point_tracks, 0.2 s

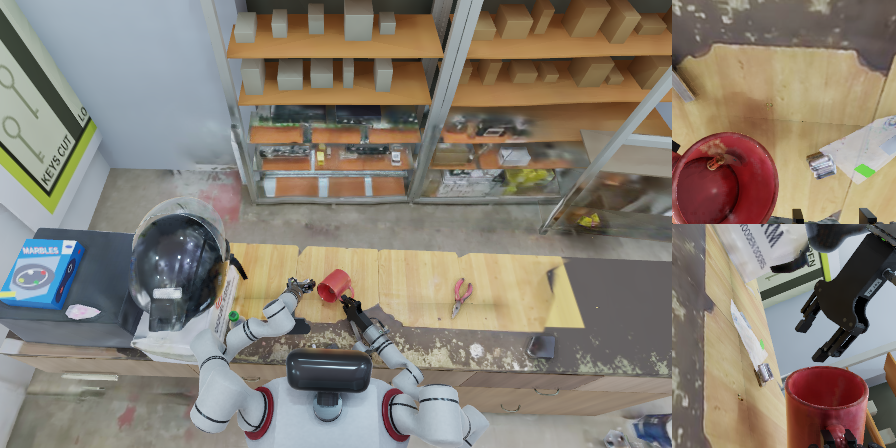R 26 256 1342, -59 -61 52, 22 -75 -63, 10. L -112 201 1357, 13 -11 98, -99 3 14, 49. Camera 1342, 1 -55 -83
0: (366.2, 325.6, 1.280)
1: (342.8, 302.0, 1.351)
2: (344.8, 296.5, 1.333)
10: (295.3, 292.5, 1.239)
11: (293.6, 282.7, 1.362)
12: (313.4, 282.5, 1.352)

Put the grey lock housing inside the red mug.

0: (366.2, 325.6, 1.279)
1: (343.1, 301.1, 1.348)
2: (344.5, 297.4, 1.336)
10: (296.2, 288.2, 1.241)
11: (292.1, 281.1, 1.363)
12: (312.6, 279.1, 1.357)
